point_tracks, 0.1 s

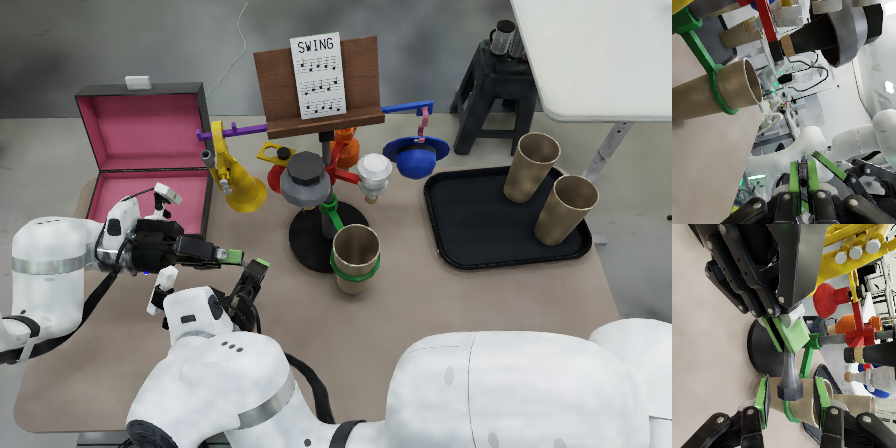R -130 86 827, 18 -42 89, 41 -79 -46, 43. L -169 58 845, 100 7 -5, -3 -30 -95, 9. Camera 982, -1 -54 -84
0: (230.7, 319.6, 0.720)
1: (250.8, 290.3, 0.841)
2: (263.6, 261.8, 0.812)
10: (165.8, 252.9, 0.851)
11: (233.6, 256.1, 0.831)
12: (237.4, 260.2, 0.858)

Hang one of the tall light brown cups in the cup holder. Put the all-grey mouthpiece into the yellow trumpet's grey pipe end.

0: (230.9, 319.3, 0.722)
1: (251.1, 289.2, 0.842)
2: (263.0, 262.6, 0.815)
10: (165.9, 252.9, 0.851)
11: (234.3, 256.8, 0.835)
12: (237.0, 259.7, 0.854)
